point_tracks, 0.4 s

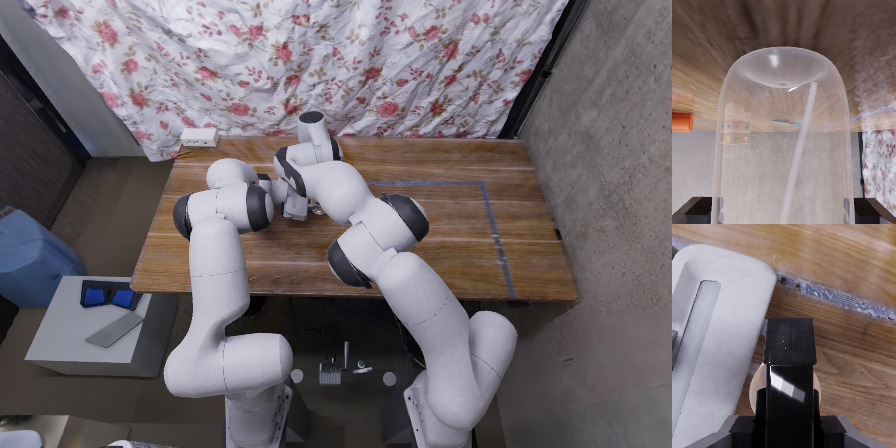R -63 -144 1265, 2 55 83, 96 -25 14, 30. L -65 -98 1332, 99 9 12, 1 -83 56, 62. Camera 1128, -1 -56 -83
0: (315.2, 157.5, 1.165)
1: (310.7, 183.8, 1.262)
2: (324.6, 180.4, 1.269)
10: (284.6, 193.5, 1.317)
11: (318.5, 188.1, 1.355)
12: (317.6, 206.1, 1.309)

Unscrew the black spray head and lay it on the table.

0: (316.0, 157.4, 1.165)
1: (315.8, 186.3, 1.254)
2: (320.2, 178.2, 1.274)
10: (284.6, 193.5, 1.317)
11: (318.4, 188.8, 1.353)
12: (317.7, 205.3, 1.311)
